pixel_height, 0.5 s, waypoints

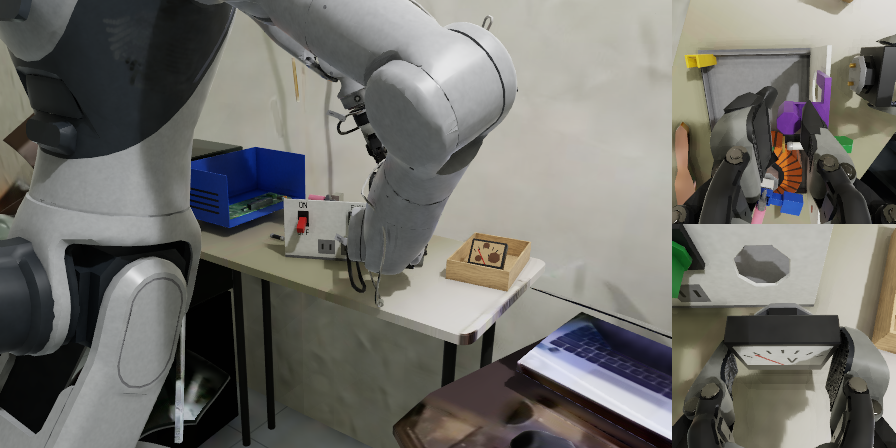R 110 384 990, 16 42 89, 98 0 -18, 69. L 113 275 1100, 42 91 -7, -18 0 -98, 16. Camera 445, 0 32 95, 100 0 0

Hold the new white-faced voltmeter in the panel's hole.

R391244063501500500459 L395175170500500500484
